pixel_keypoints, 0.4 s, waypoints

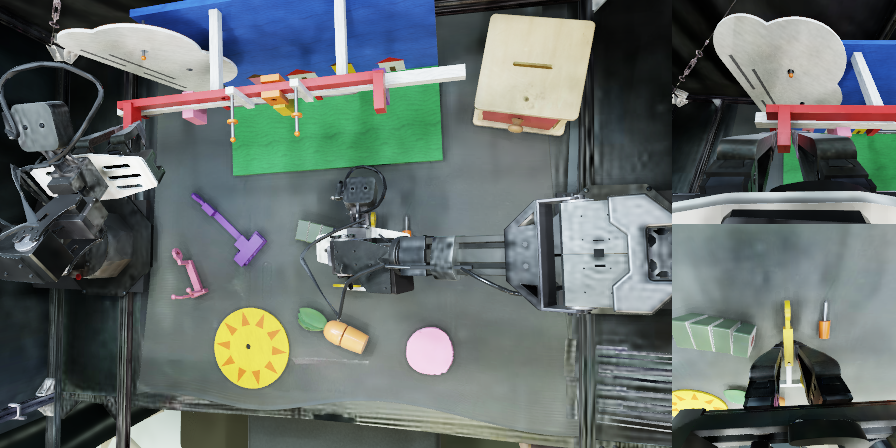R 65 42 852, 25 -3 97, 97 -1 -25, 12. L -272 -125 640, 11 -74 66, 97 -5 -23, 12. Camera 875, -23 -5 -97

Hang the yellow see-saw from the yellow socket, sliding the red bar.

R516552416522522424534522429 L257454500303359502290360498
